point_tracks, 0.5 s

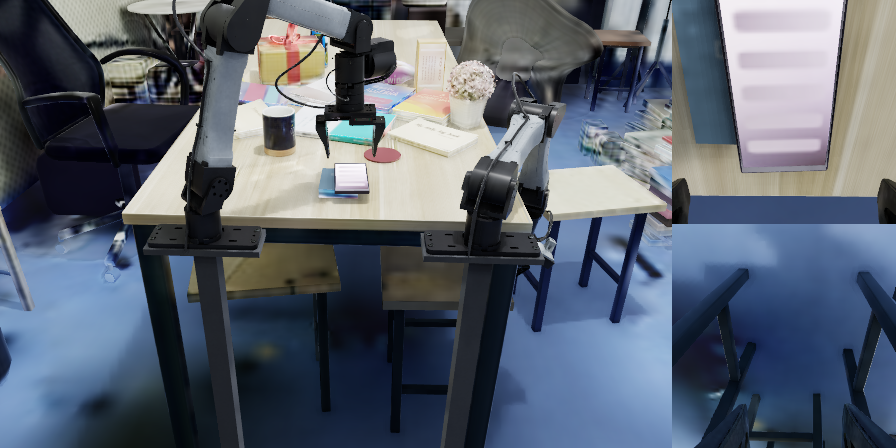R 441 127 1553, -13 81 57, -2 57 -82, 46. L 30 -151 1227, 3 90 44, 100 -2 -2, 91. Camera 580, 0 -87 -50
0: (520.0, 235.8, 1.485)
1: (503.5, 264.9, 1.580)
2: (508.8, 281.1, 1.527)
10: (349.8, 92.2, 1.174)
11: (377.8, 149.8, 1.226)
12: (323.6, 151.0, 1.228)

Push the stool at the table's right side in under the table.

0: (513.4, 236.9, 1.483)
1: (494.1, 265.8, 1.577)
2: (499.6, 281.9, 1.524)
10: (350.1, 91.4, 1.184)
11: (376.0, 148.3, 1.243)
12: (321.8, 147.9, 1.242)
